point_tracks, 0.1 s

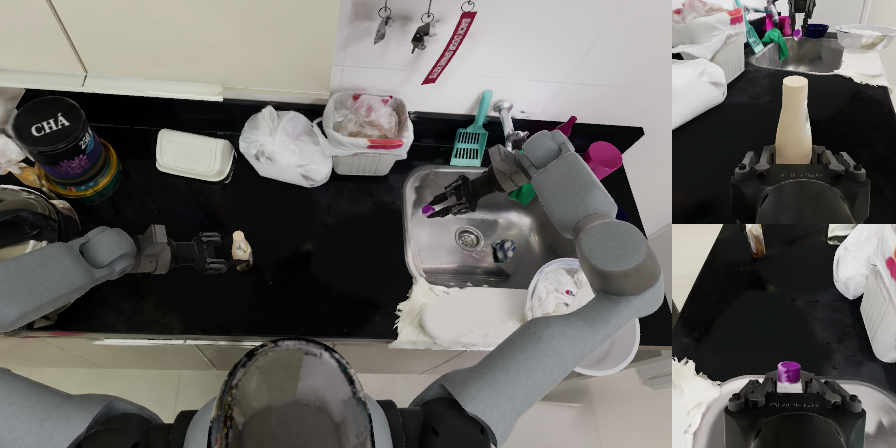R 232 -33 1123, -71 38 60, -4 -86 50, 28. L -217 67 1073, 77 2 63, 30 87 -40, 44. Camera 1296, 10 -44 -89
0: (473.6, 190.3, 1.051)
1: (431.6, 219.2, 1.111)
2: (428.9, 202.6, 1.135)
10: (194.4, 253.3, 0.997)
11: (246.9, 264.7, 1.061)
12: (240.9, 240.6, 1.086)

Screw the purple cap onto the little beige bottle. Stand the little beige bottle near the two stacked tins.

0: (469.8, 189.5, 1.039)
1: (425.8, 213.6, 1.102)
2: (424.5, 206.6, 1.112)
10: (194.6, 253.2, 1.001)
11: (244.8, 256.2, 1.073)
12: (242.9, 248.7, 1.081)
